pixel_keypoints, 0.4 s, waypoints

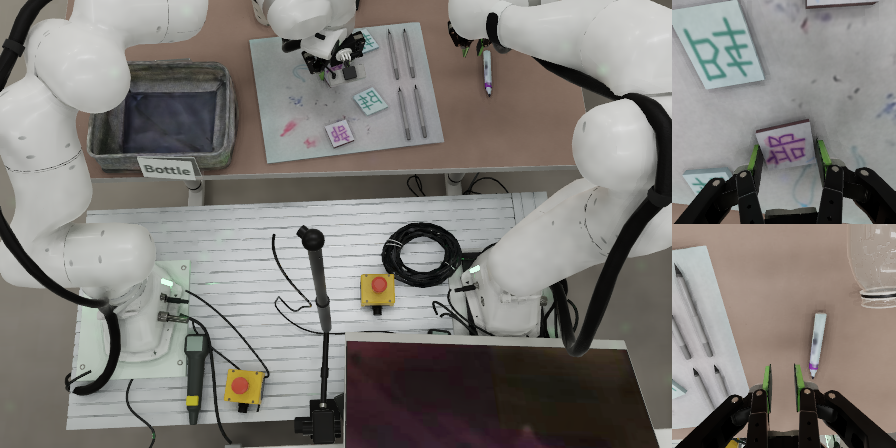R 297 -379 1239, 1 31 95, 100 -4 0, 27. L -5 -353 1309, 0 30 95, -93 36 -11, 57. Camera 1155, 0 -30 -95

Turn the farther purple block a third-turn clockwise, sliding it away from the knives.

R648186500625240500646239500 L491224500476273502507269497
